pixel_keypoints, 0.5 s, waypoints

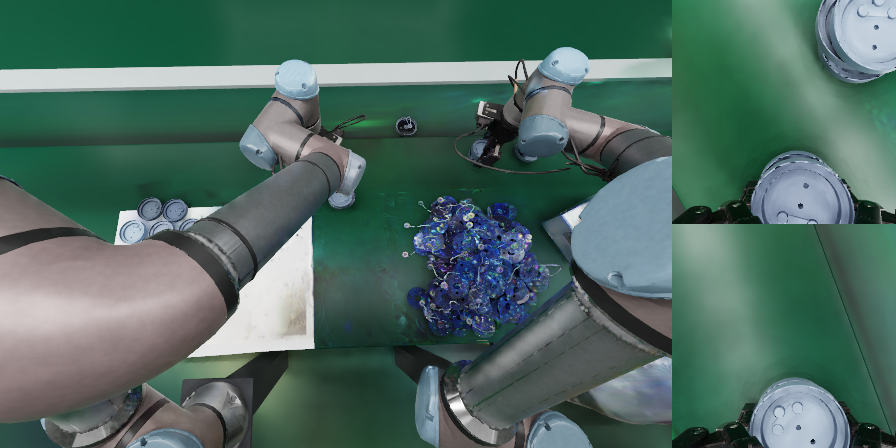R 421 -204 808, -2 29 96, 32 -91 28, 66. L -74 -170 790, -1 29 96, -48 84 -26, 63. Camera 723, 1 -29 -96

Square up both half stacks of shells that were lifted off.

R669357496642411500646380494 L471374499468426501481396497
